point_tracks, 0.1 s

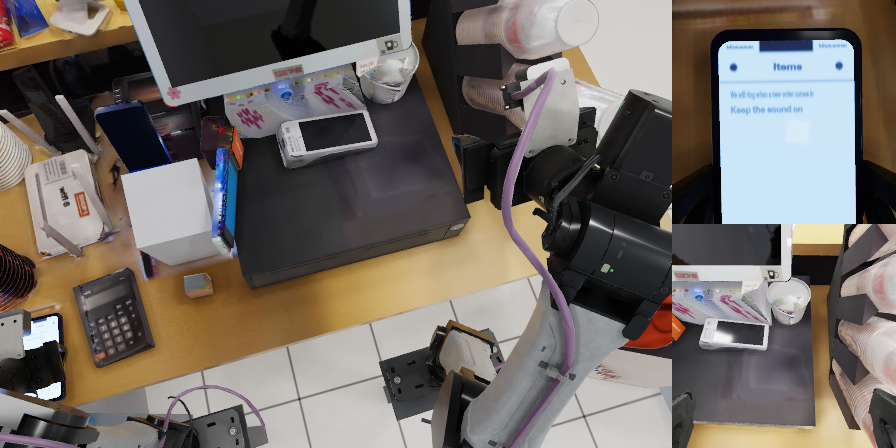R 179 -100 573, -25 -54 80, 95 -29 11, 89. L -515 233 911, -8 -5 100, 97 -23 6, 72. Camera 963, 0 -35 -94
0: (565.5, 186.2, 0.478)
1: (453.2, 146.5, 0.568)
2: (544.4, 119.6, 0.579)
10: (1.4, 382.1, 0.791)
11: (66.7, 351.5, 0.914)
12: (13.4, 364.3, 0.908)

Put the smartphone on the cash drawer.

0: (564.8, 187.6, 0.476)
1: (452.1, 147.2, 0.566)
2: (544.1, 119.8, 0.577)
10: (0.3, 382.1, 0.790)
11: (53.2, 353.5, 0.911)
12: (23.3, 360.6, 0.908)
